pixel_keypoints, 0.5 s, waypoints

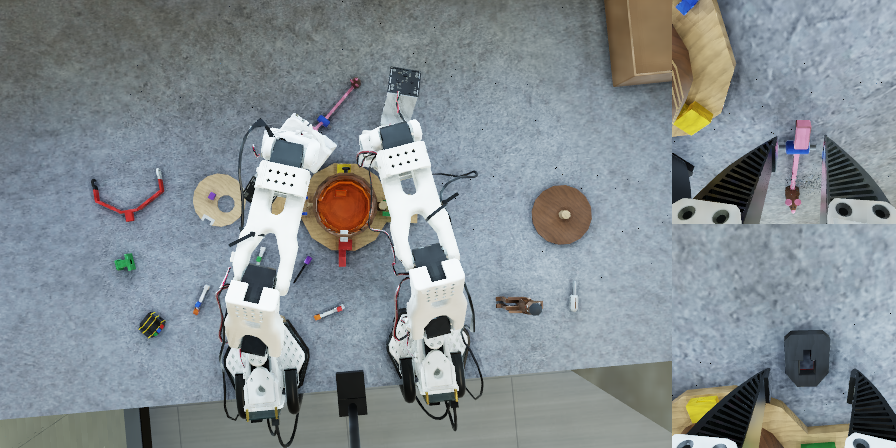R 75 -93 672, 3 1 100, 99 13 -3, 39. L -42 -121 658, 9 -27 96, -79 -61 -10, 23. Camera 696, -1 -1 -100

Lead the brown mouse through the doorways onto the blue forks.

R563378500531397500577405500 L451377523454346518481378519
